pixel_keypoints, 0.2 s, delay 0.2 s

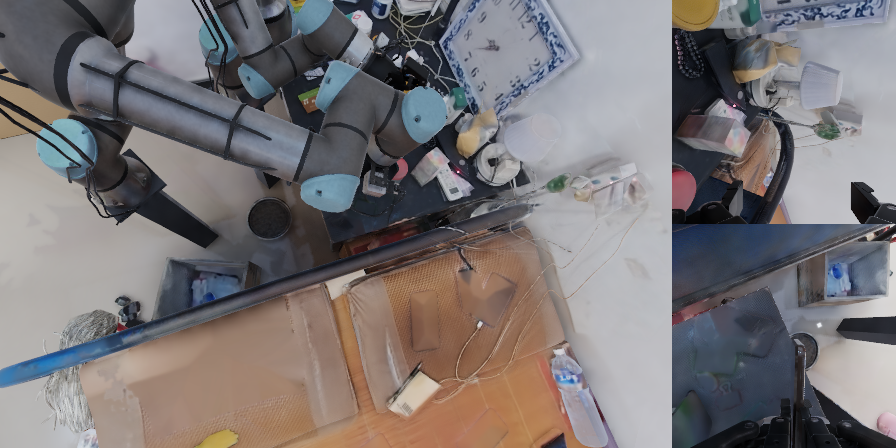R 31 -118 744, -34 16 93, -93 -19 -31, 9. L 193 -268 708, 79 49 36, 50 -19 -84, 88. Camera 1041, 8 -25 -96

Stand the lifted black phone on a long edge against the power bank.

R513351630506389611499391616 L557241592610257602578299587
